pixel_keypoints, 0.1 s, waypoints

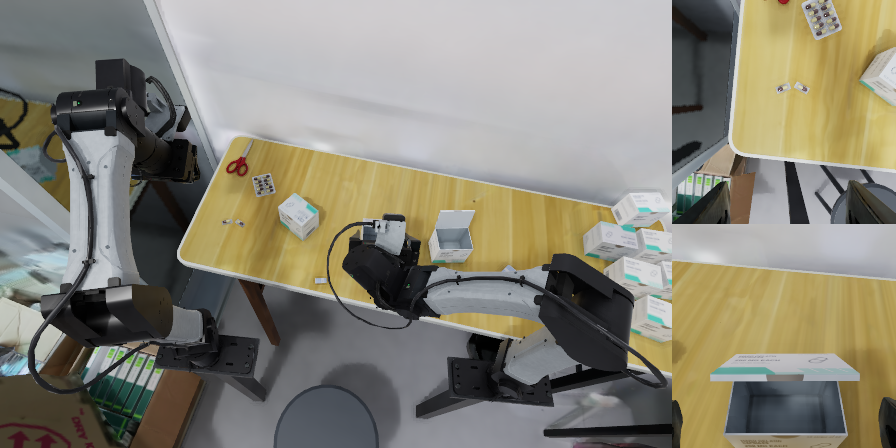R 99 27 846, 2 -56 83, 100 4 1, 98. L -287 -95 709, 4 16 99, 100 8 -6, 56. Camera 862, 2 -51 -86

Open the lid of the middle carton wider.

R550573500518517500571520499 L310382494365412498322407496
